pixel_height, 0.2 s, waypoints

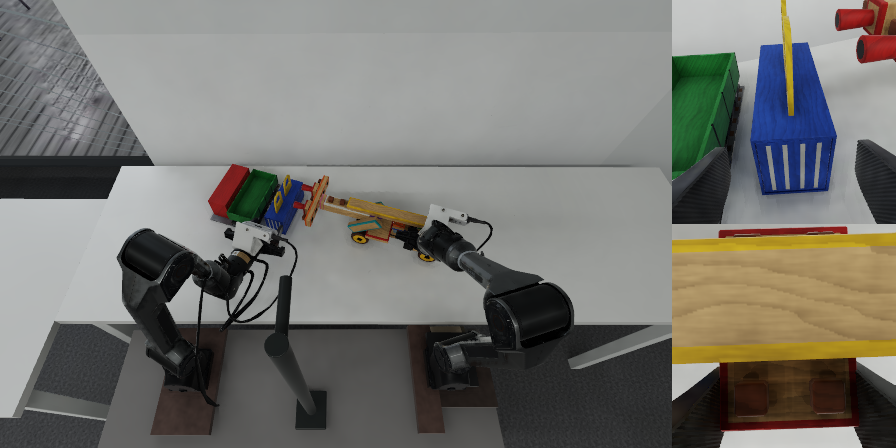R 239 808 458, 15 88 46, 95 -1 -30, 63. L -185 812 514, 33 30 90, 94 0 -34, 69. Camera 889, 0 84 54, 100 0 0

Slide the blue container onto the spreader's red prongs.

R426245081500500500458 L269224073501499500499
